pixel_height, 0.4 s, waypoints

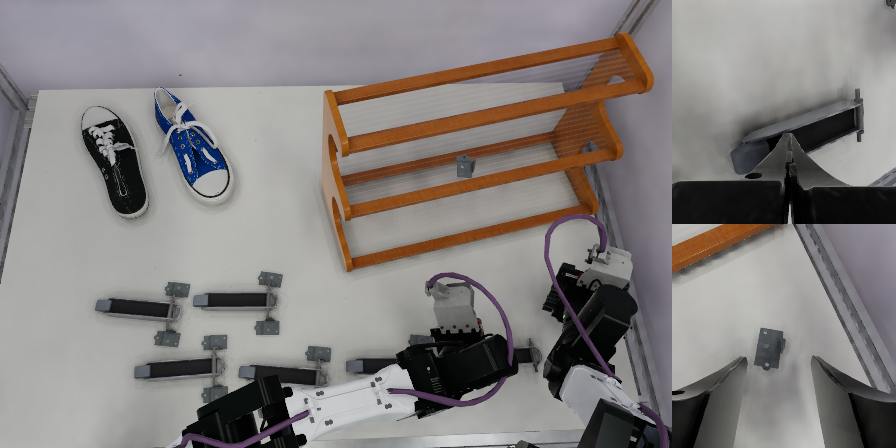R 452 950 322, 36 45 82, 93 -10 -35, 56. L 276 971 213, 47 67 58, 84 -53 -7, 0. Camera 1003, 3 91 42, 100 -4 0

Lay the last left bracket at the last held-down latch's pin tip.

R573284050470463492499 L477355025498501504500
